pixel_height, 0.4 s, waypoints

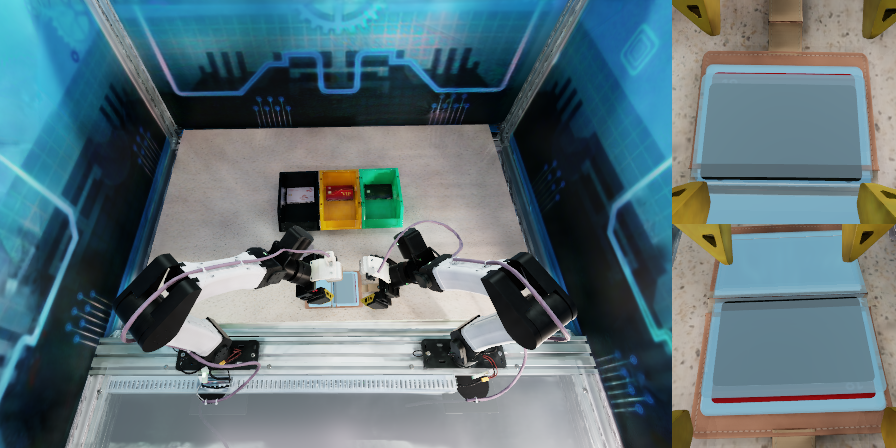R 64 908 337, -80 60 -3, -2 2 100, 78. L -29 898 337, 66 75 1, 3 -1 -100, 60. Camera 942, -1 86 50, 100 1 0

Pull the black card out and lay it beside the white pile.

R360285026503499499487 L331288023501500499499
